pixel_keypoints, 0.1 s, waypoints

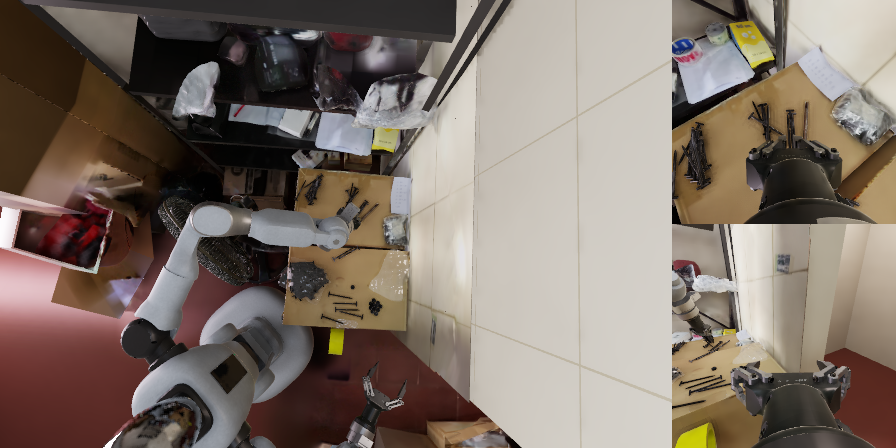R 183 469 1190, 52 -77 38, 84 54 -6, 102. L 74 -43 1391, 29 -24 93, 77 63 -8, 13. Camera 1415, 0 -12 -99

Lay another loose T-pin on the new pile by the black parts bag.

L506510465522507466514493467
